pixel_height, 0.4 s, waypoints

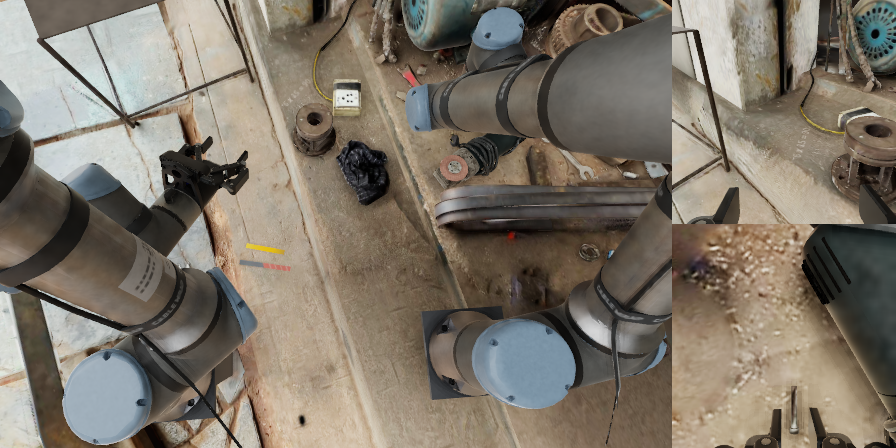R 349 827 476, 18 98 1, 7 -1 -100, 21. L -202 751 359, 36 37 86, 92 0 -39, 81. Camera 909, 4 97 25, 100 -4 0

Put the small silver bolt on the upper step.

R463125061500500500497 L229147158500500500499
